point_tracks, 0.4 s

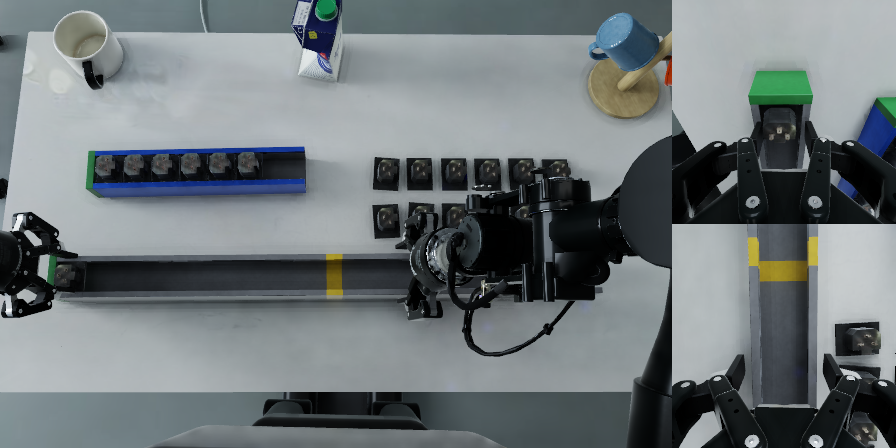R 99 74 854, -26 22 94, 0 -97 23, 78. L -388 70 831, 31 21 93, -1 -97 22, 47. Camera 904, 1 -23 -97
0: (438.1, 261.3, 0.741)
1: (404.0, 307.3, 0.843)
2: (402.3, 241.7, 0.865)
10: (-4.2, 260.2, 0.719)
11: (69.2, 249.8, 0.838)
12: (64.7, 296.2, 0.823)

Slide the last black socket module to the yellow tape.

0: (438.0, 260.9, 0.741)
1: (403.9, 306.9, 0.843)
2: (402.1, 241.3, 0.865)
10: (-4.5, 261.3, 0.720)
11: (68.7, 251.6, 0.838)
12: (64.2, 297.1, 0.824)
